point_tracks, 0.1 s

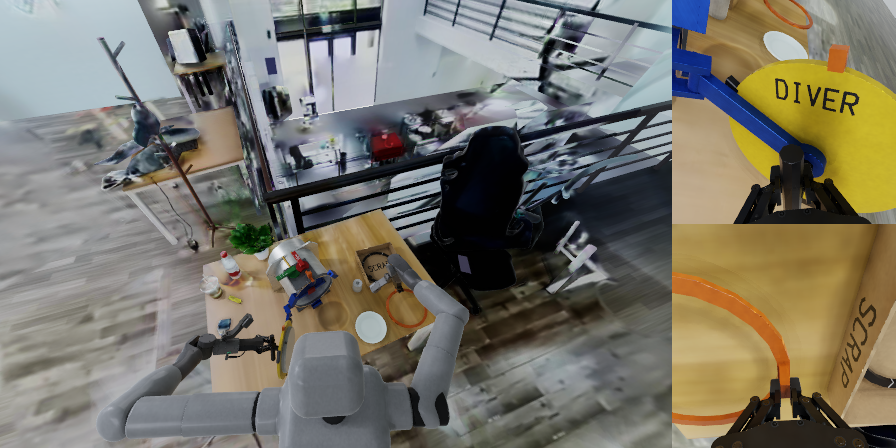R 319 337 1317, 21 58 79, -36 -70 61, 9. L -266 502 1068, 88 15 45, 40 25 -88, 20. Camera 1292, -1 -65 -76
0: (396.9, 279.5, 1.222)
1: (398.8, 291.2, 1.308)
2: (396.0, 286.4, 1.326)
10: (243.2, 344.8, 1.015)
11: (273.9, 346.2, 1.051)
12: (272.1, 339.9, 1.086)

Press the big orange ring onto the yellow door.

0: (396.7, 279.5, 1.221)
1: (398.0, 290.4, 1.310)
2: (396.1, 287.1, 1.322)
10: (243.2, 344.8, 1.015)
11: (273.4, 344.5, 1.060)
12: (272.5, 341.4, 1.077)
